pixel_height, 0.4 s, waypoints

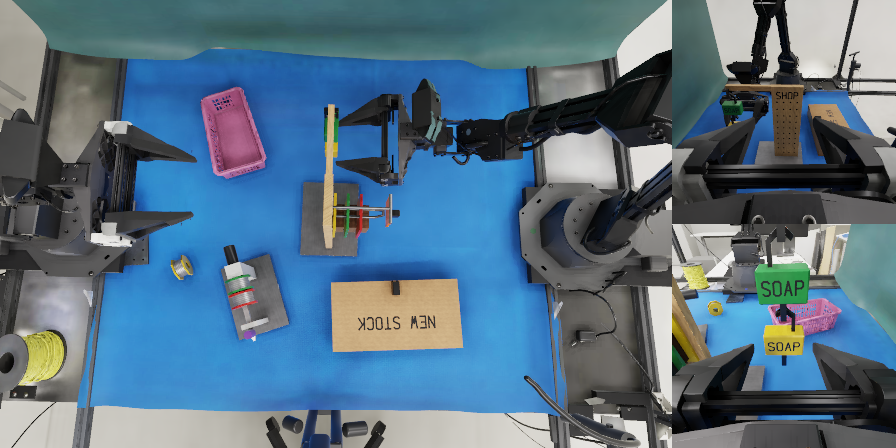R 20 645 267, -99 12 2, 2 1 100, 65. L -190 480 140, 100 6 0, 0 -1 -100, 65. Camera 771, 1 98 19, 100 -1 0

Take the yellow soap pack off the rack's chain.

R332142125499500501500 L181185291
